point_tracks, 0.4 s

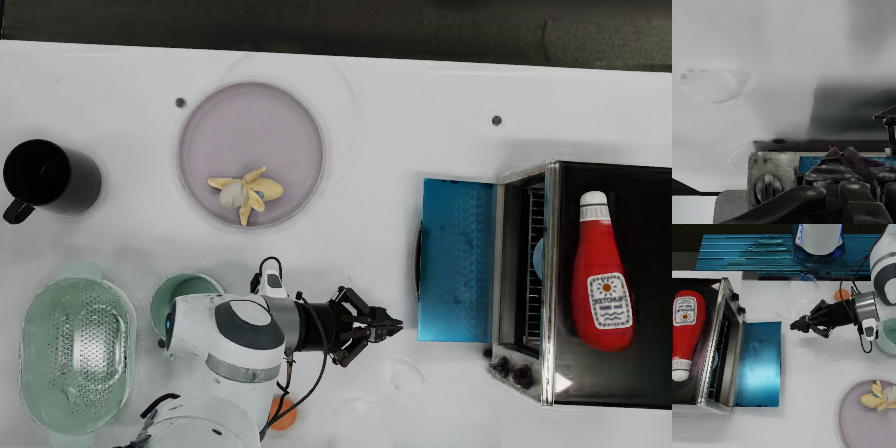R 103 175 973, 82 8 57, 6 -100 6, 0. Camera 1054, 4 -5 -100
0: (338.9, 326.5, 0.905)
1: (395.1, 330.8, 0.972)
2: (395.7, 319.2, 0.974)

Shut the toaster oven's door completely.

0: (369.9, 323.2, 0.950)
1: (421.6, 327.1, 1.018)
2: (422.1, 316.0, 1.019)
